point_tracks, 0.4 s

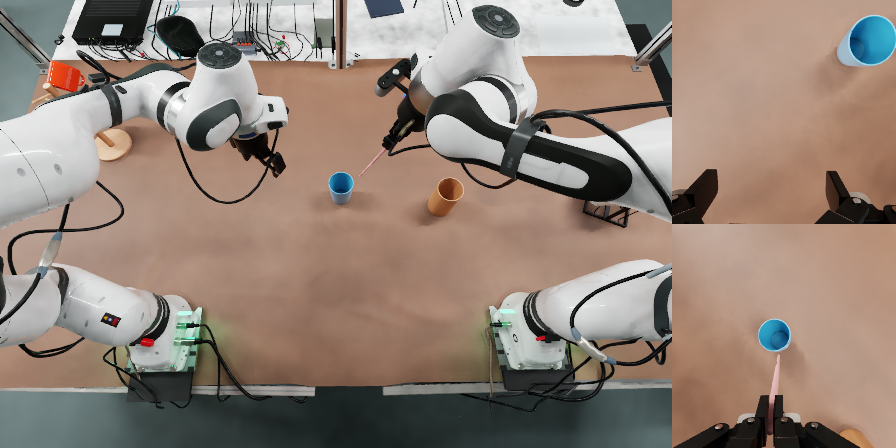R 124 -189 787, -28 25 93, 63 -68 37, 8. L -189 -148 873, 1 36 93, 84 50 -20, 89. Camera 1038, -1 -36 -93
0: (414.3, 115.1, 0.676)
1: (385.5, 146.8, 0.782)
2: (392.2, 139.9, 0.792)
10: (251.8, 139.8, 0.761)
11: (280.1, 176.9, 0.862)
12: (246.4, 157.4, 0.884)

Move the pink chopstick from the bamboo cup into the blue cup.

0: (395.1, 131.2, 0.692)
1: (370.6, 154.5, 0.803)
2: (375.4, 148.9, 0.809)
10: (251.8, 139.7, 0.761)
11: (280.2, 176.9, 0.862)
12: (246.4, 157.3, 0.884)
